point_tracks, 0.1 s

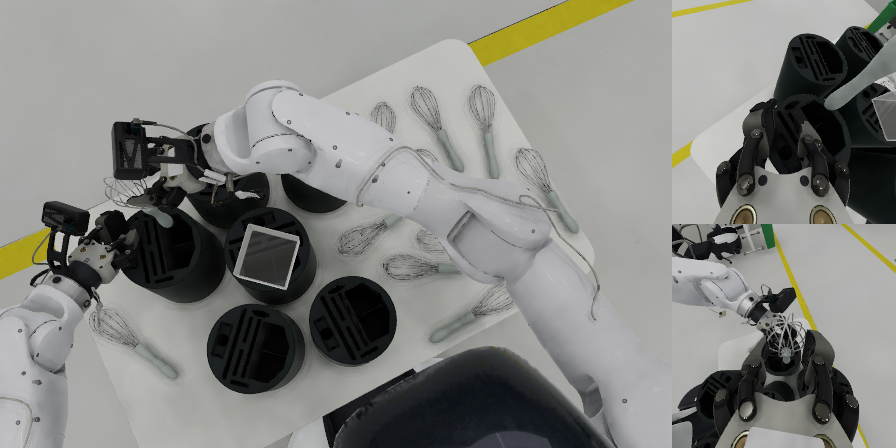R -287 -54 841, -88 28 38, -16 -94 31, 46. L -350 0 1011, 37 -69 62, 93 24 -29, 22. Camera 1227, 0 -21 -98
0: (200.8, 158.6, 0.796)
1: (134.4, 207.3, 0.831)
2: (131.7, 164.6, 0.851)
10: (85.0, 276.0, 0.936)
11: (140.3, 226.8, 1.005)
12: (120.0, 220.8, 1.017)

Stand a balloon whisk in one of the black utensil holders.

0: (198.0, 160.1, 0.794)
1: (131.2, 193.5, 0.837)
2: (130.6, 180.5, 0.844)
10: (86.4, 277.1, 0.943)
11: (141.1, 228.2, 1.012)
12: (121.1, 222.3, 1.024)
